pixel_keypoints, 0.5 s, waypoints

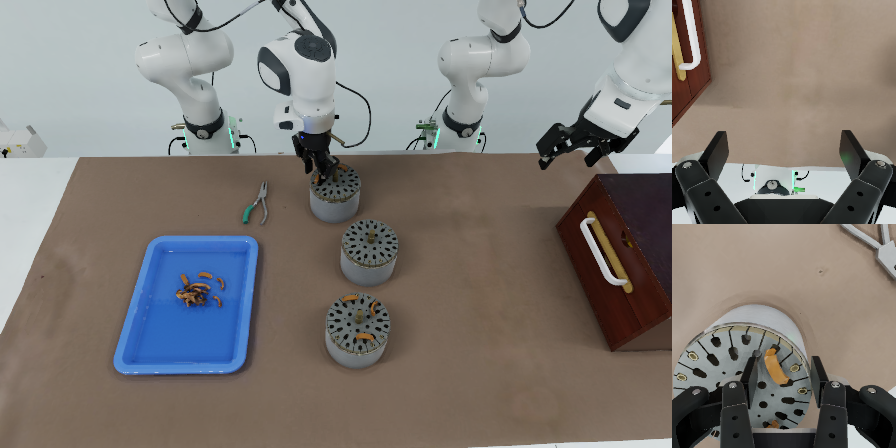R -51 -126 1028, -2 59 80, -71 -58 41, 47. L 427 -111 762, -4 47 88, -100 6 -7, 88. Camera 865, 3 -60 -80

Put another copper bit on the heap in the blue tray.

R480373497489437499473418495
